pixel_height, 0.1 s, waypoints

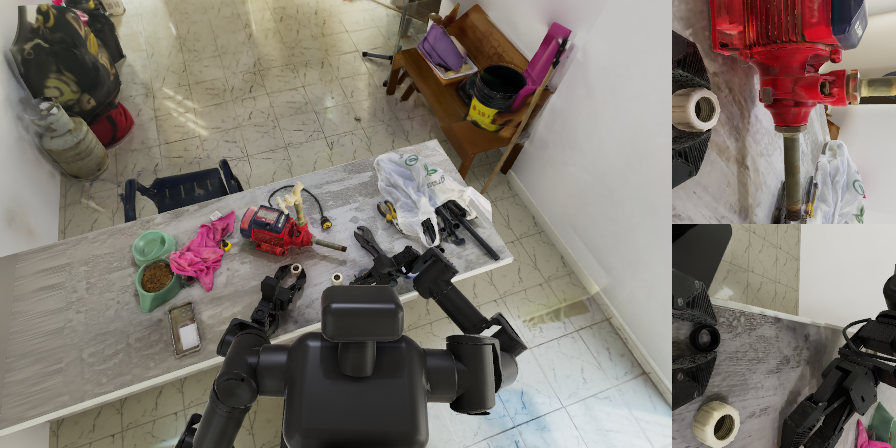R 34 1215 451, -76 56 -32, -38 1 93, 25. L -149 1214 562, 35 34 87, 93 -1 -38, 38. Camera 1228, -1 85 52, 100 1 0

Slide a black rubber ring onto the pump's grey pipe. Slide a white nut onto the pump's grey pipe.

R350299015501501500475 L297268016500501501462
